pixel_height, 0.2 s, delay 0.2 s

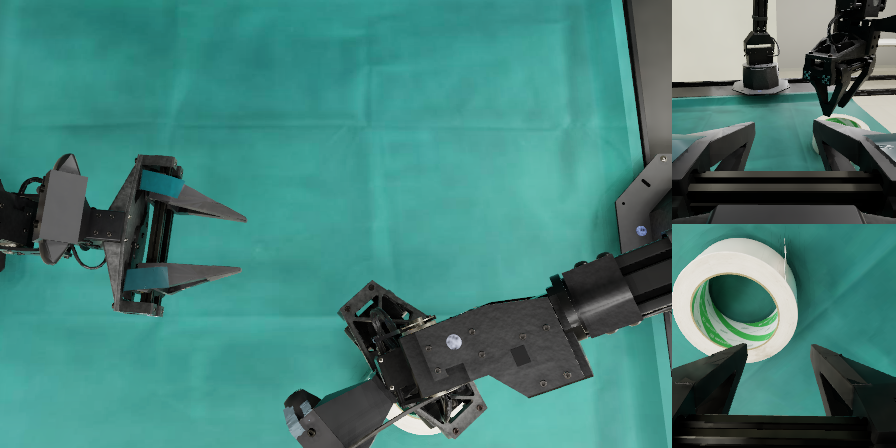R 88 669 7, 3 100 1, -66 1 75, 44. L -84 609 114, 100 1 -8, -8 1 -100, 45. Camera 780, 3 98 21, 100 -3 0

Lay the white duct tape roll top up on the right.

R403356117500501501501 L232243171500500500501
